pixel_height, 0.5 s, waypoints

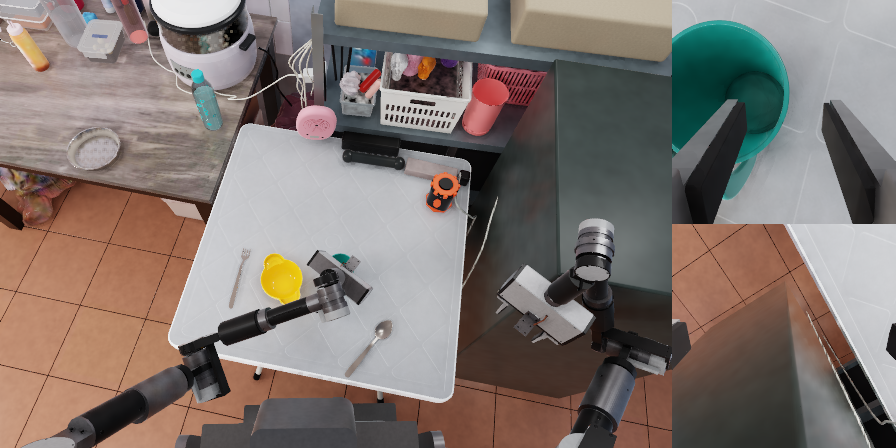R 400 986 255, -5 100 -4, -74 -1 68, 82. L 51 1179 432, 20 91 36, 79 7 -61, 30. Camera 1313, 1 90 44, 100 -2 0

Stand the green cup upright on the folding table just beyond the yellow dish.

R518323327500500500499 L351277090500500501499
